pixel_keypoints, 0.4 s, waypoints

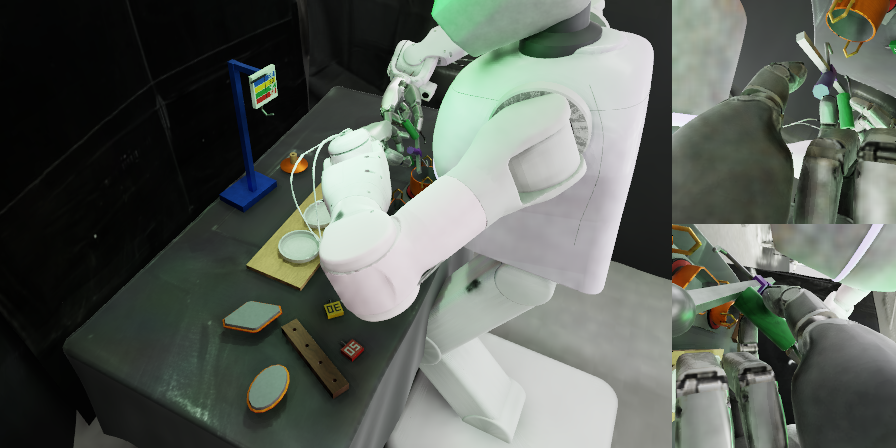R 184 -223 1245, 42 82 -40, 79 -54 -29, 17, tips -41 -84 196, -40 -108 195, -24 -79 95, -4 -81 90, 15 -87 80. L 147 -147 1132, 58 34 74, -32 -74 59, 26, tips -45 79 195, -44 114 195, -25 78 98, -4 80 93, 15 85 83. Camera 870, -2 -73 -68

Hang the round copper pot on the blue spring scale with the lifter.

R553309500572366498579358502t500500500i500500500 L545371503564382510576406515t500499500i500501500r500500500
